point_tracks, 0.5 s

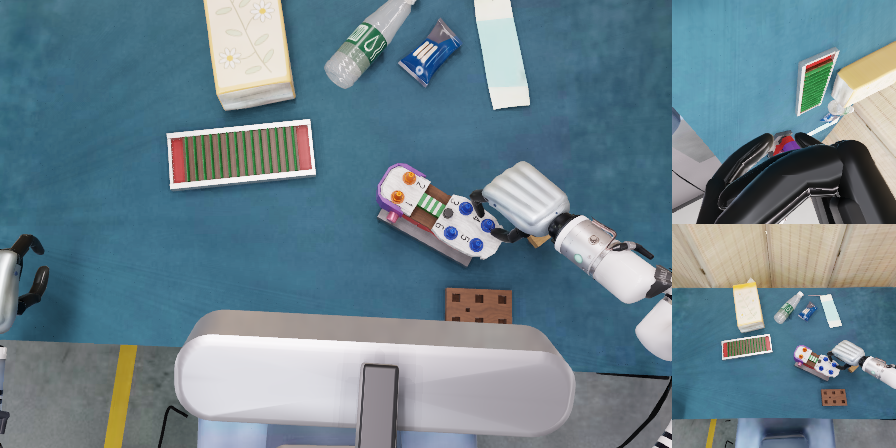R 233 -1 1019, -46 48 74, -59 -79 14, 24, tips -22 102 112, -42 122 137, -43 79 92, -54 79 74, -68 84 61. L -414 52 938, 62 -27 74, -6 -95 -30, 17, tips 29 97 114, 53 115 133, 49 78 87, 63 78 74, 72 83 55. Camera 1117, 0 -19 -98
0: (542.1, 181.9, 0.929)
1: (496.9, 234.7, 1.015)
2: (479.0, 212.1, 1.022)
3: (-0.022, 0.102, 0.112)
4: (-0.042, 0.122, 0.137)
5: (-0.043, 0.079, 0.092)
6: (-0.054, 0.079, 0.074)
7: (-0.068, 0.084, 0.061)
10: (-46.0, 289.7, 0.849)
11: (40.1, 248.2, 0.932)
12: (45.3, 272.9, 0.943)
13: (0.029, 0.097, 0.114)
14: (0.053, 0.115, 0.133)
15: (0.049, 0.078, 0.087)
16: (0.063, 0.078, 0.074)
17: (0.072, 0.083, 0.055)

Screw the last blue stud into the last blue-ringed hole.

0: (543.7, 183.6, 0.931)
1: (499.3, 237.2, 1.017)
2: (479.8, 212.4, 1.024)
3: (-0.022, 0.103, 0.112)
10: (-46.0, 289.6, 0.849)
11: (40.2, 247.9, 0.932)
12: (45.4, 273.1, 0.943)
13: (0.028, 0.098, 0.114)
14: (0.053, 0.114, 0.133)
